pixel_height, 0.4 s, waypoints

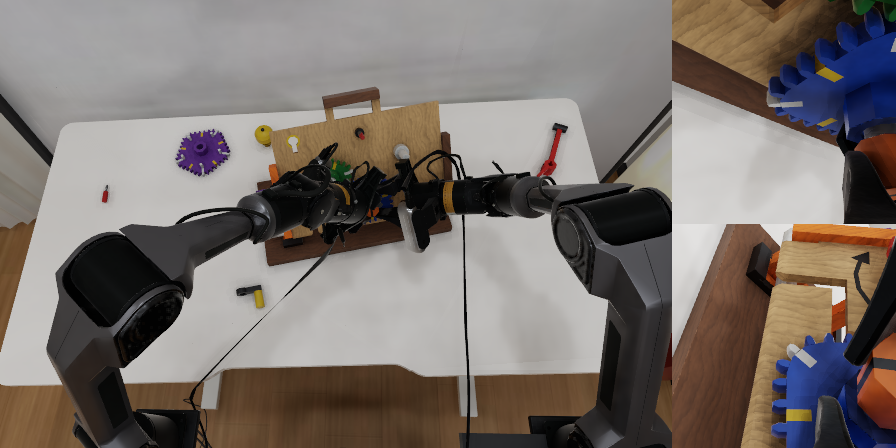R 26 741 379, -87 45 21, -24 -76 61, 38. L 15 721 357, 40 85 34, 62 -53 58, 25. Camera 873, -5 91 41, 100 6 0

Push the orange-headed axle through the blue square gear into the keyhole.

R375202133500500500531 L369208151500500500475
